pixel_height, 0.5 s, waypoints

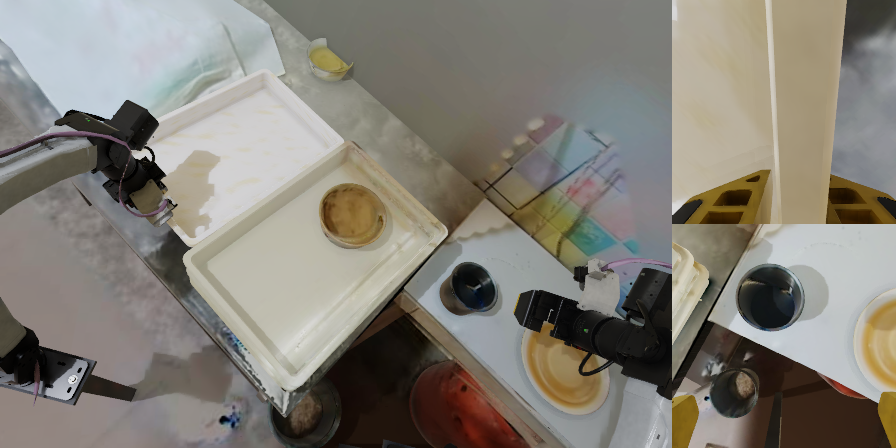R 502 577 165, 13 88 46, 97 -1 -25, 94. L -223 800 429, 20 97 12, -69 22 -69, 16. Camera 884, 19 87 45, 98 -22 0

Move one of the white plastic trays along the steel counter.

R552315307 L169196054513503490484
